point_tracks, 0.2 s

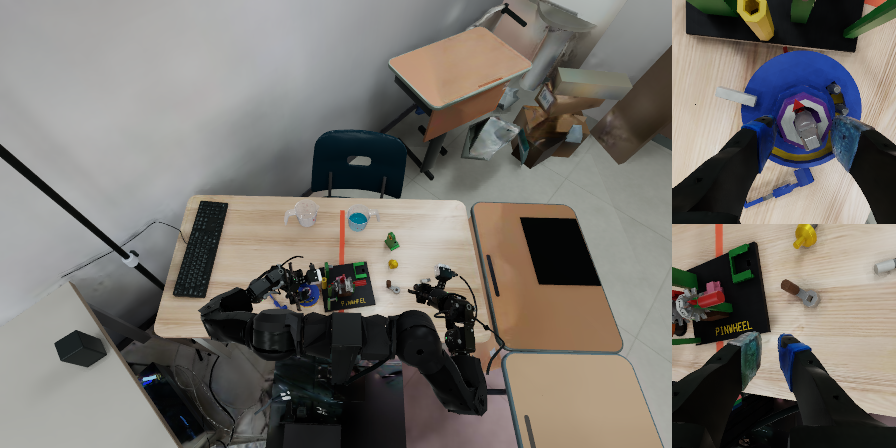R 259 202 1110, -33 -13 94, 91 24 35, 10. L -105 234 1209, 36 39 85, 24 84 -48, 35. Camera 1268, 2 -50 -87
0: (440.7, 300.2, 0.998)
1: (413.7, 286.9, 1.105)
2: (421.6, 288.5, 1.116)
10: (289.4, 283.2, 1.107)
11: (307.3, 299.2, 1.196)
12: (304.1, 284.2, 1.223)

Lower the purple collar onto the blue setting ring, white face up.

0: (440.7, 300.2, 0.998)
1: (413.8, 286.9, 1.105)
2: (421.5, 288.5, 1.116)
10: (289.3, 283.5, 1.107)
11: (307.5, 300.8, 1.193)
12: (303.8, 283.1, 1.225)
